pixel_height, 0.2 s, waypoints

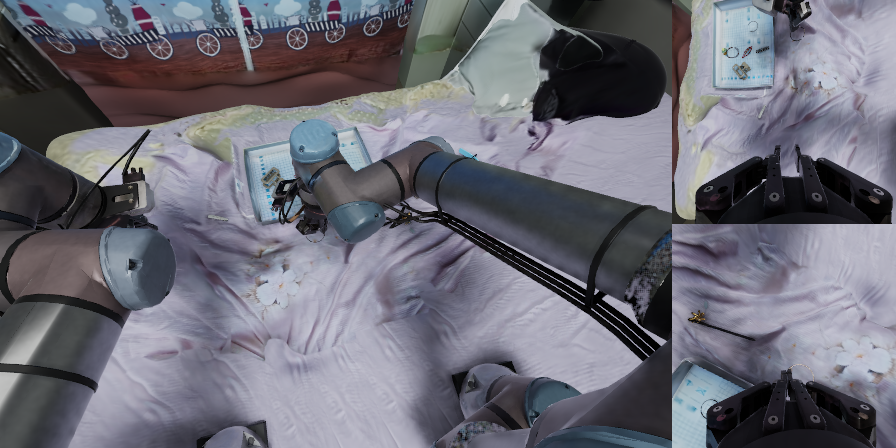R -36 659 289, -1 100 -3, -71 -3 -70, 3. L -357 516 208, -3 99 14, 23 14 -96, 24. Camera 785, 0 91 41, 100 0 0

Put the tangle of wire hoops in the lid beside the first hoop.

R330192133501510499497 L149236269500500500499
